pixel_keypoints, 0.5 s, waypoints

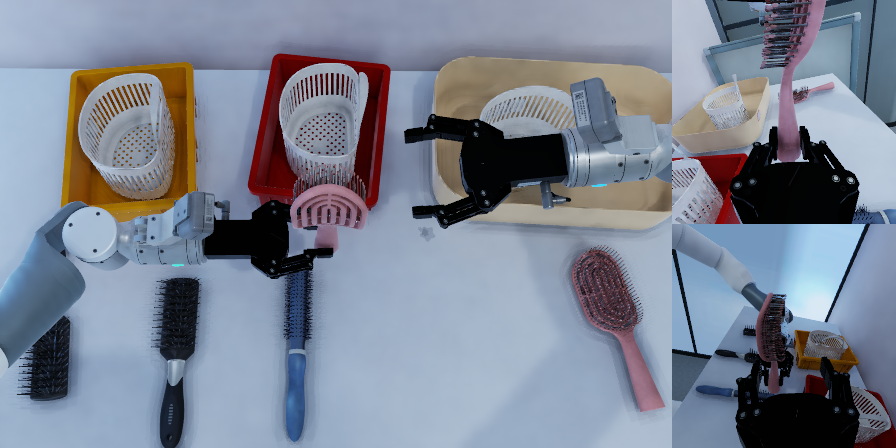R 82 -50 635, -99 10 10, -8 -98 20, 71. L -14 18 760, 100 0 4, 1 97 -23, 25. Camera 852, 2 -43 -90

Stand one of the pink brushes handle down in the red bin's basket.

R701410493580485466573351490 L385520498486533497486509493
